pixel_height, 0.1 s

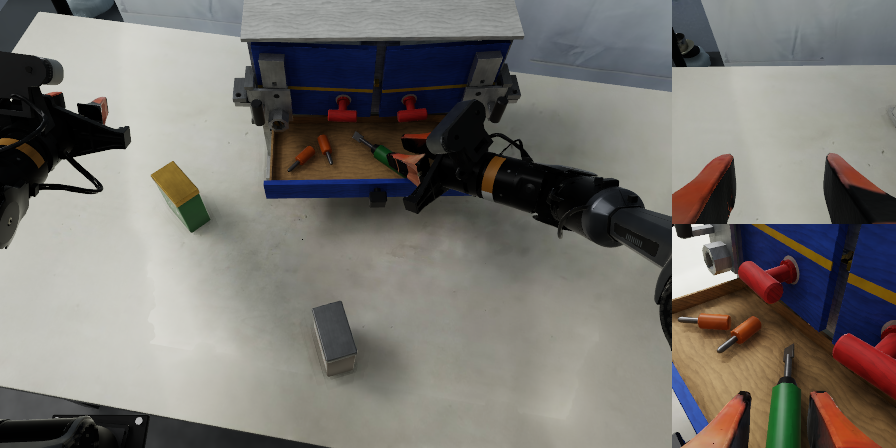R 96 562 415, -72 40 56, 62 1 78, 33. L -310 469 414, 0 46 89, 99 10 -6, 46. Camera 704, 1 88 47, 100 -1 0

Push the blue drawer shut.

R416147168500501500501 L079105234
